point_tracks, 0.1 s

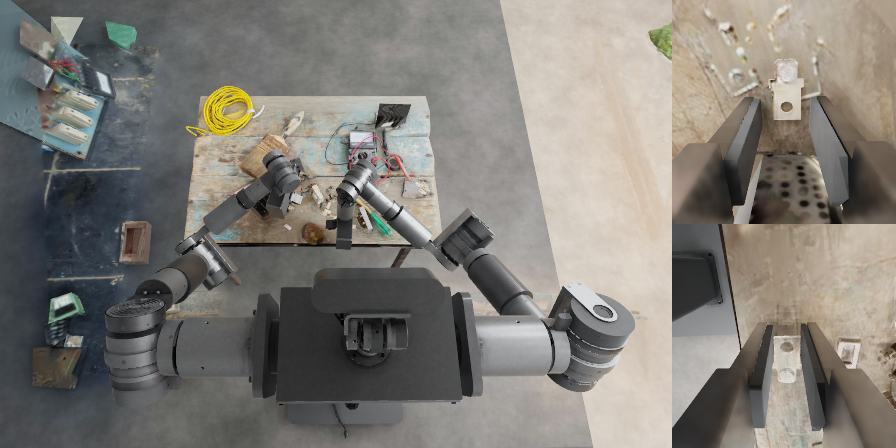R 24 30 1248, -1 35 94, 4 -93 35, 12. L -159 -60 1292, 0 35 94, -26 91 -34, 22. Camera 1203, 1 -35 -94
0: (344.7, 219.6, 1.136)
1: (343.3, 238.3, 1.242)
2: (343.7, 228.7, 1.254)
10: (282.6, 189.8, 1.180)
11: (285.5, 211.3, 1.285)
12: (289.3, 199.9, 1.299)

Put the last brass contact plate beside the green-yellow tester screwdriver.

0: (344.7, 219.6, 1.136)
1: (343.3, 237.9, 1.243)
2: (343.7, 229.1, 1.253)
10: (282.7, 189.7, 1.180)
11: (285.7, 210.7, 1.286)
12: (289.1, 200.6, 1.299)
